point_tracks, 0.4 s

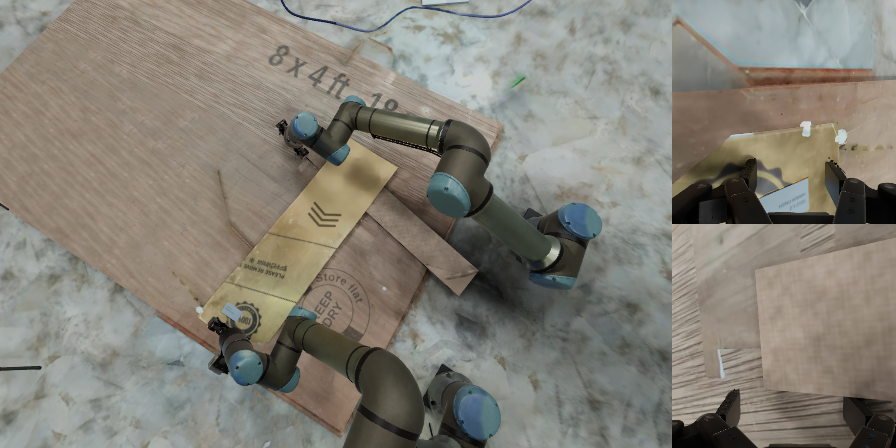R -173 -300 1327, -27 -5 96, 60 78 21, 87. L -356 323 1136, -47 -10 88, -66 -62 -42, 61. Camera 1212, 0 -28 -96
0: (294.6, 137.2, 1.212)
1: (280.4, 131.3, 1.316)
2: (298.4, 155.1, 1.338)
10: (232.2, 340.0, 1.031)
11: (213.9, 319.0, 1.119)
12: (234.1, 331.9, 1.153)

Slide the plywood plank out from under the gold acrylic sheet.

0: (295.8, 135.7, 1.211)
1: (281.5, 129.6, 1.315)
2: (299.2, 153.7, 1.337)
10: (232.2, 340.0, 1.030)
11: (213.9, 319.0, 1.119)
12: (234.1, 332.0, 1.153)
